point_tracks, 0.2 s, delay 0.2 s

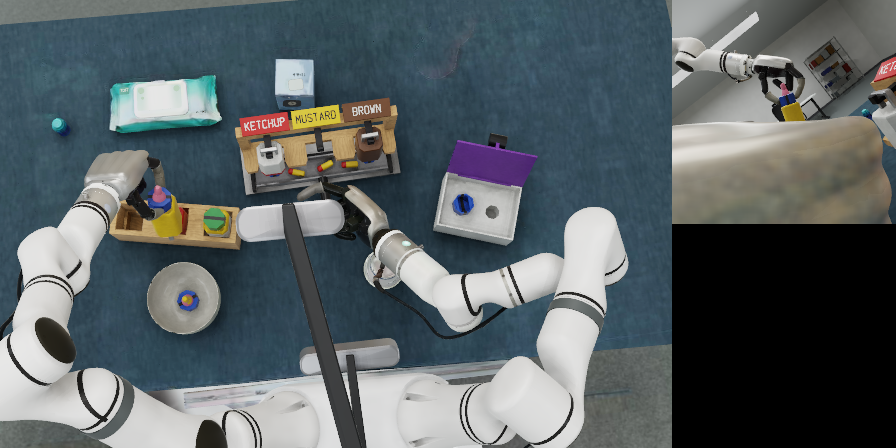R -53 -20 1368, -95 -20 -25, -6 -66 75, 58, tips -21 88 129, -33 140 146, -32 81 87, -42 81 67, -56 83 54. L -284 -38 1342, 49 43 76, -1 -87 50, 35, tips -3 93 121, 13 128 146, 18 80 84, 35 78 77, 50 82 63. Camera 1569, 0 -19 -98
0: (372.5, 226.4, 1.398)
1: (304.5, 227.6, 1.339)
2: (303.1, 196.9, 1.397)
3: (-0.021, 0.088, 0.129)
4: (-0.033, 0.140, 0.146)
5: (-0.032, 0.081, 0.087)
6: (-0.042, 0.081, 0.067)
7: (-0.056, 0.083, 0.054)
10: (107.0, 164.3, 1.250)
11: (160.5, 185.8, 1.355)
12: (157.4, 215.0, 1.328)
13: (-0.003, 0.093, 0.121)
14: (0.013, 0.128, 0.146)
15: (0.018, 0.080, 0.084)
16: (0.035, 0.078, 0.077)
17: (0.050, 0.082, 0.063)

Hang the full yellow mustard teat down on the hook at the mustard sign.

0: (361.2, 245.6, 1.445)
1: (302.8, 251.0, 1.364)
2: (293.6, 217.7, 1.424)
3: (-0.021, 0.088, 0.128)
10: (141.2, 159.8, 1.243)
11: (188.9, 196.4, 1.338)
12: (188.8, 206.2, 1.326)
13: (-0.003, 0.093, 0.122)
